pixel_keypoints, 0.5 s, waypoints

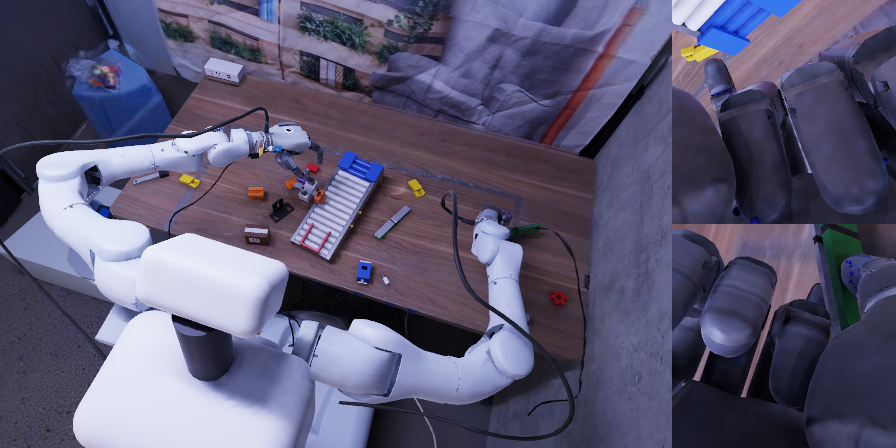R 505 24 1345, 87 16 47, 23 71 -66, 12, tips -45 -154 235, -44 -174 237, -19 -135 144, 4 -133 146, 21 -137 140. L -70 -159 1287, 21 43 88, 63 -75 21, 44, tips -85 139 217, -84 194 218, -35 142 113, -14 142 110, 7 145 107. Camera 1221, 0 -51 -86

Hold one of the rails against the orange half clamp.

R640503500667508497670516503m500500500 L456365511471385516450406517t500500500i500500500m500500500
